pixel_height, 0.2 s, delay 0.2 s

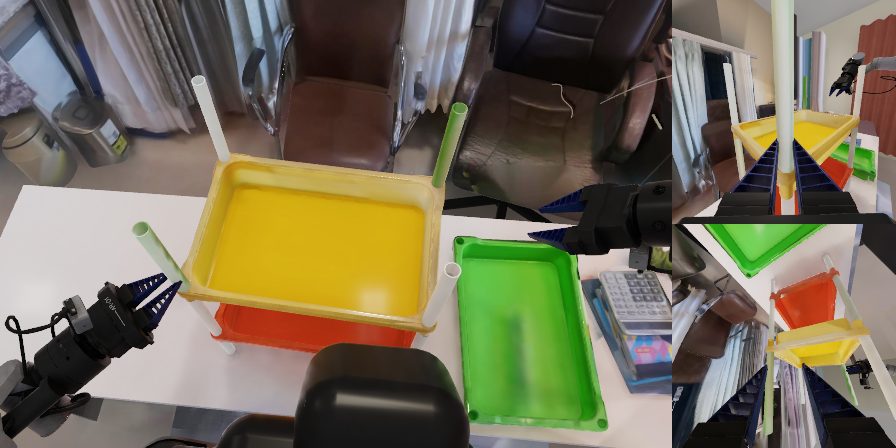R 321 706 391, -55 77 32, -50 -1 -86, 51. L -276 751 316, 76 -22 62, 63 1 -77, 21. Camera 1204, -1 87 49, 100 1 0

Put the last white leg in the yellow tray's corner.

R547228488511483478501 L169282452500500500531
